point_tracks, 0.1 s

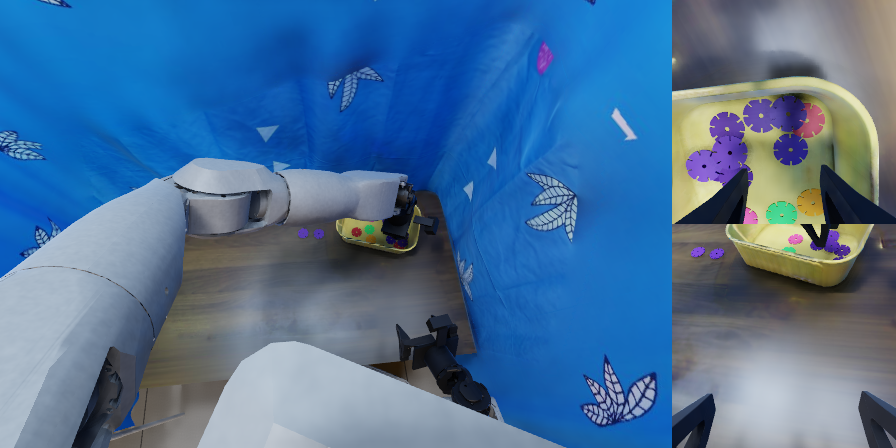R 192 240 791, -26 -45 85, 96 -17 21, 88. L 182 19 963, 18 43 88, -35 87 -35, 45. Base. Head 20 66. Camera 968, 0 -39 -92
0: (443.4, 365.9, 0.689)
1: (395.4, 330.1, 0.780)
2: (436.8, 319.6, 0.802)
10: (398.1, 211.5, 0.857)
11: (395.4, 240.6, 0.951)
12: (401.7, 221.1, 0.974)
base: (0.000, 0.000, 0.000)
head: (0.353, 1.159)

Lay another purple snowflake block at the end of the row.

0: (444.0, 365.5, 0.688)
1: (395.5, 329.6, 0.778)
2: (437.8, 318.9, 0.801)
10: (391.8, 213.7, 0.882)
11: (389.2, 241.5, 0.977)
12: (395.1, 222.8, 1.000)
